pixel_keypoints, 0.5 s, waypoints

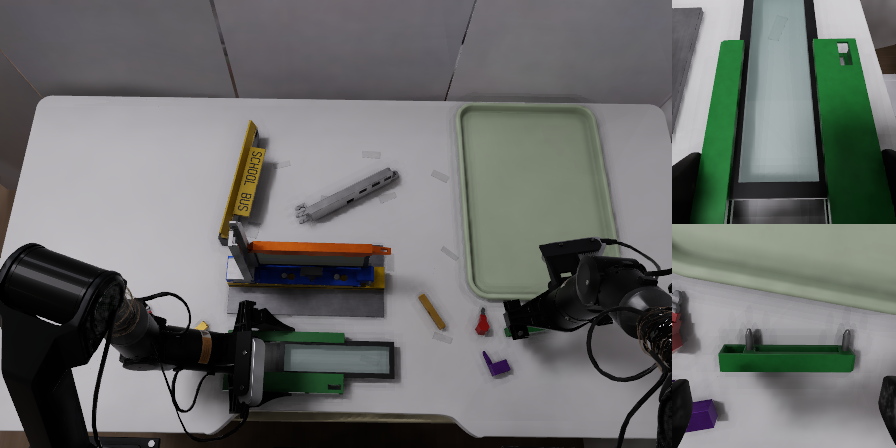R 320 145 880, -1 35 94, 99 -16 7, 99. L -82 213 892, 79 24 57, -3 93 -36, 93. Camera 929, 1 -37 -93

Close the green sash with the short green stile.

R737618504668654503745635503 L378690500446739508449669492
